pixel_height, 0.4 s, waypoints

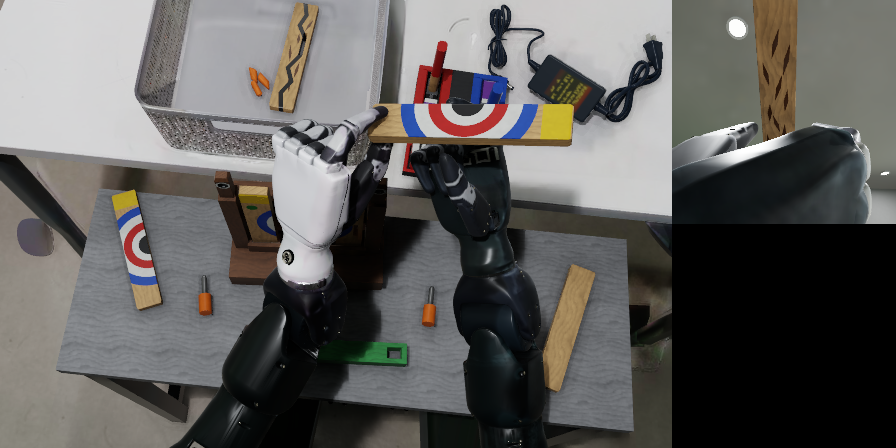R 100 584 310, -30 -95 6, 17 1 98, 47, tips -29 79 169, -31 144 178, -32 98 117, -51 101 113, -69 103 108. L 46 575 323, 65 -25 72, -43 -90 8, 11, tips -12 103 166, -14 137 176, 0 104 118, 20 108 119, 38 109 119. Camera 875, 0 93 36, 100 0 0

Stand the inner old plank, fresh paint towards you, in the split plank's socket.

R441126308500501502508t500500500i500499500 L391115304501500500489t500500500i500500500r500500500
